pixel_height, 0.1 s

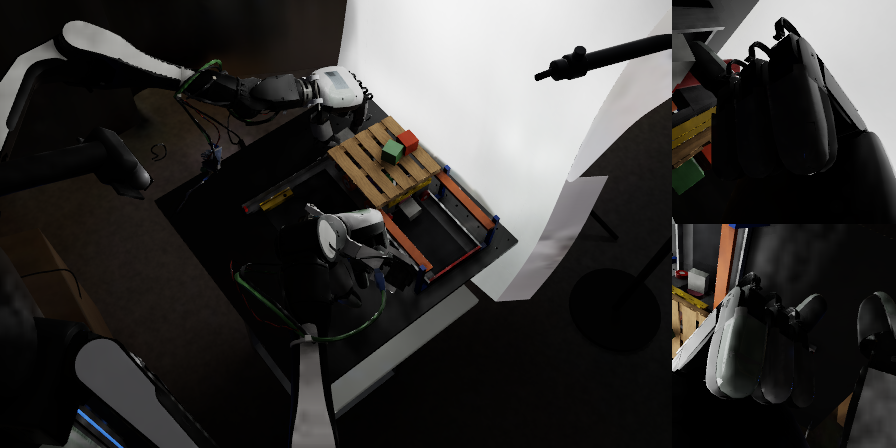R 34 979 456, -13 94 -32, -36 -35 -87, 25, tips 37 97 70, 38 46 75, 23 74 6, 39 72 -7, 54 70 -20. L 17 1097 851, 44 76 -48, 81 -12 57, 27, tips 36 -100 74, 36 -46 77, 19 -74 13, 34 -73 0, 48 -73 -14. Camera 1142, 0 86 51, 100 0 0

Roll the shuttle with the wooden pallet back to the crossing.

R358291162500500500506t500499500 L340129046501500500485t500500500r500500500
